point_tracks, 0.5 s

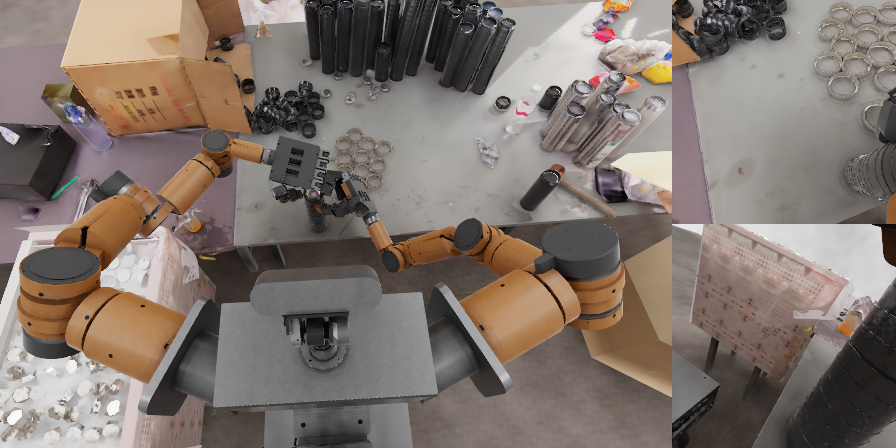R -60 -81 1231, -93 35 14, 16 71 -69, 58, tips -92 -69 153, -116 -139 152, -83 -148 152, -37 -90 43, -19 -109 35. L -79 -107 1188, -2 26 97, 92 -37 12, 69, tips -96 70 153, -116 141 154, -92 160 152, -37 91 43, -18 109 35. Camera 1251, -2 -45 -89
0: (352.3, 185.6, 1.214)
1: (316.0, 191.1, 1.257)
2: (319.2, 207.2, 1.204)
3: (-0.092, -0.069, 0.153)
4: (-0.116, -0.139, 0.152)
5: (-0.083, -0.148, 0.152)
6: (-0.037, -0.090, 0.043)
7: (-0.019, -0.109, 0.035)
10: (308.6, 175.1, 1.072)
11: (323.8, 184.7, 1.193)
12: (297.2, 195.0, 1.183)
13: (-0.096, 0.070, 0.153)
14: (-0.116, 0.141, 0.154)
15: (-0.092, 0.160, 0.152)
16: (-0.037, 0.091, 0.043)
17: (-0.018, 0.109, 0.035)

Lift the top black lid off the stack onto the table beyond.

0: (352.3, 185.6, 1.214)
1: (316.0, 191.3, 1.257)
2: (319.1, 207.0, 1.204)
3: (-0.093, -0.069, 0.153)
4: (-0.116, -0.140, 0.153)
5: (-0.082, -0.147, 0.152)
10: (310.1, 176.7, 1.075)
11: (323.1, 186.8, 1.196)
12: (300.5, 195.5, 1.187)
13: (-0.095, 0.073, 0.150)
14: (-0.111, 0.135, 0.152)
15: (-0.083, 0.148, 0.152)
16: (-0.037, 0.091, 0.042)
17: (-0.019, 0.109, 0.035)
